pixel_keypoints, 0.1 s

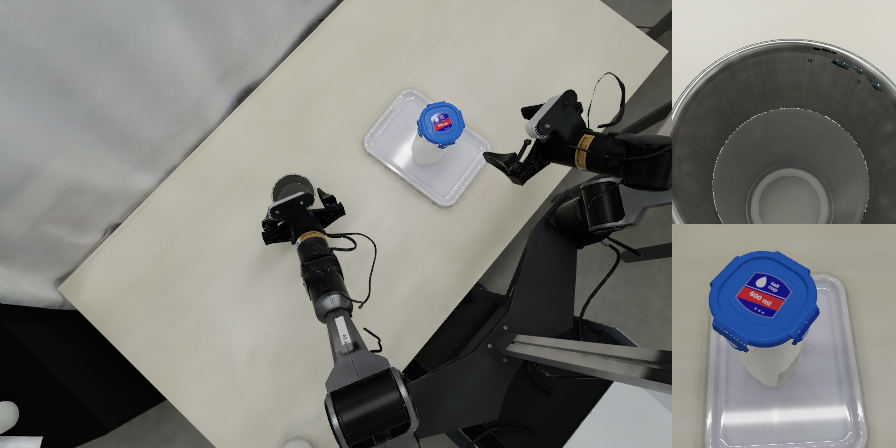R 299 -152 739, -52 -32 79, 66 -74 13, 99. L -81 -41 883, -27 -57 78, 93 -36 6, 98. Camera 965, -1 -18 -98

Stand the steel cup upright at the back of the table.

R740387500651407499695330500 L472516513488449512432481511
